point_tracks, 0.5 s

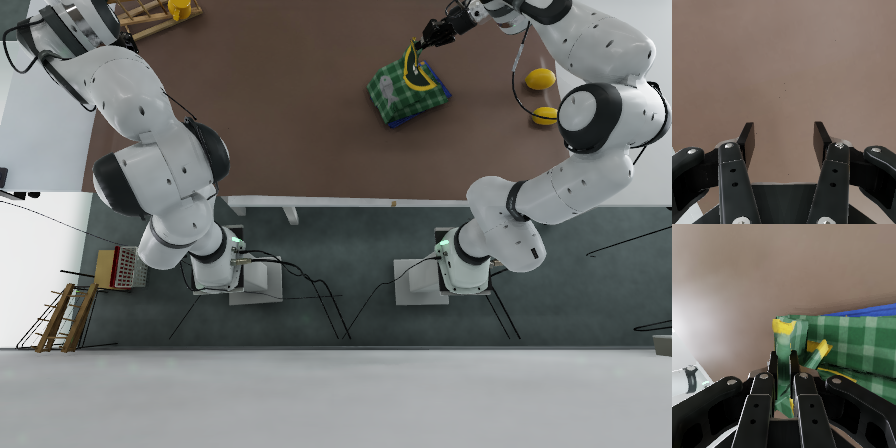R 253 -535 1123, -70 24 67, 68 -6 73, 12. L -560 -409 1038, -1 25 97, 22 -94 25, 51. Camera 1139, 0 -25 -97
0: (457.0, 22.0, 1.042)
1: (417.6, 44.5, 1.111)
2: (423.1, 47.6, 1.134)
10: (109.4, 45.8, 0.922)
11: (138.8, 65.9, 1.047)
12: (129.9, 87.4, 1.029)

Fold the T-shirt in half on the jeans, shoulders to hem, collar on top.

0: (467.5, 37.6, 1.140)
1: (431.6, 58.5, 1.211)
2: (434.6, 60.6, 1.226)
10: (109.5, 45.7, 0.922)
11: (138.9, 65.8, 1.047)
12: (130.0, 87.4, 1.029)
